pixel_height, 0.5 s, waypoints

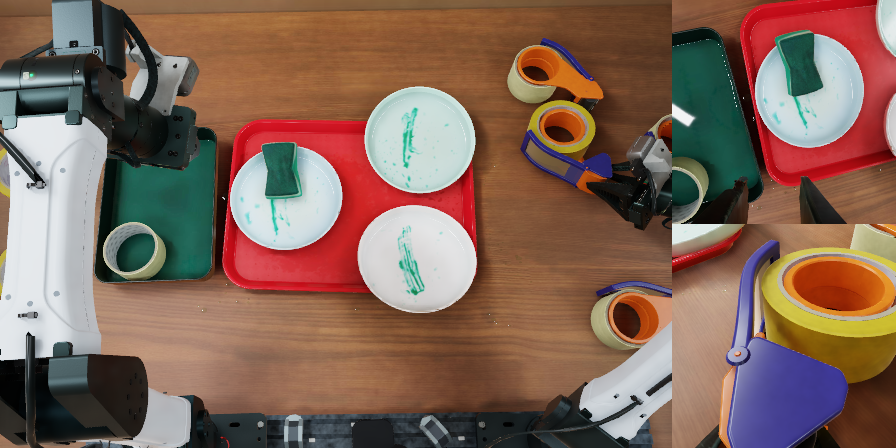R 412 840 366, -69 50 52, 61 0 80, 33. L -197 626 320, 22 94 28, 96 -16 -21, 25. Camera 890, -1 94 33, 100 2 0

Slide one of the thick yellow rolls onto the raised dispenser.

R598183043497499497467 L185147264500500500501
